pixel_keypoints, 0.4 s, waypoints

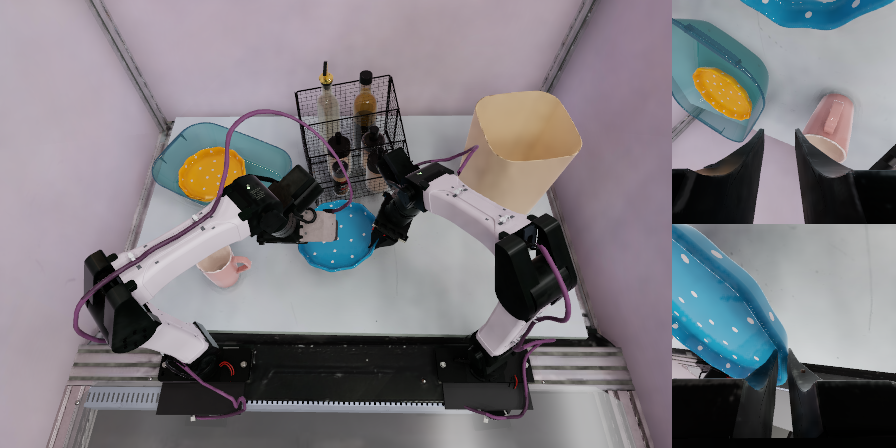R 89 42 940, -29 38 88, 87 48 9, 6. L -137 5 878, 3 10 99, -2 99 -10, 26. Camera 943, -4 -52 -86

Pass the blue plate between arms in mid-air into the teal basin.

R561495475530520474537526476 L440532461451555466455518466
